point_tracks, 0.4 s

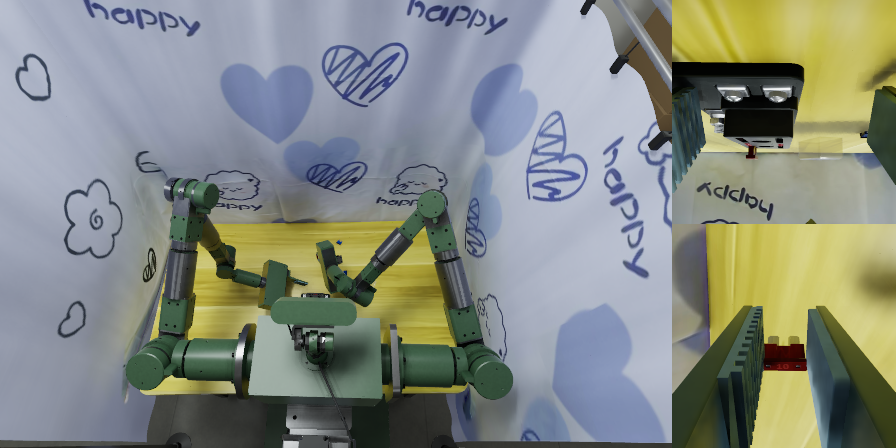R -53 114 1301, -27 -20 94, 20 95 25, 18. L -115 240 1286, 80 32 50, 3 -86 51, 66. Camera 1252, -1 -50 -86
0: (329.7, 267.1, 1.187)
1: (319.8, 251.6, 1.296)
2: (322.1, 261.6, 1.305)
10: (271.8, 285.2, 1.226)
11: (303.6, 281.8, 1.308)
12: (301.7, 305.7, 1.264)

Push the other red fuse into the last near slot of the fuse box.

0: (326.8, 267.8, 1.172)
1: (318.7, 258.8, 1.287)
2: (320.3, 265.3, 1.289)
10: (271.8, 285.2, 1.226)
11: (303.5, 281.8, 1.308)
12: (301.7, 305.7, 1.264)
